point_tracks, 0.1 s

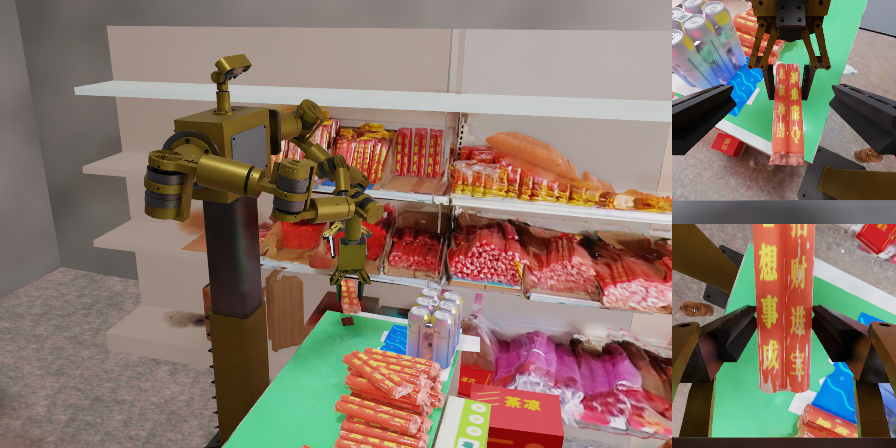R 43 235 1895, -3 82 57, 100 -2 8, 55. L 45 112 1925, 8 88 -47, -99 4 -10, 91. Camera 984, 0 -94 -34
0: (350.9, 268.3, 1.827)
1: (337.8, 297.7, 1.893)
2: (361.0, 297.0, 1.898)
10: (346.6, 225.7, 1.981)
11: (332.8, 259.0, 1.920)
12: (366.6, 257.6, 1.930)

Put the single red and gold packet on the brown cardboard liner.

0: (351.3, 267.9, 1.826)
1: (340.3, 297.4, 1.892)
2: (359.7, 296.7, 1.897)
10: (345.8, 225.8, 1.980)
11: (331.9, 259.1, 1.919)
12: (365.7, 257.7, 1.928)
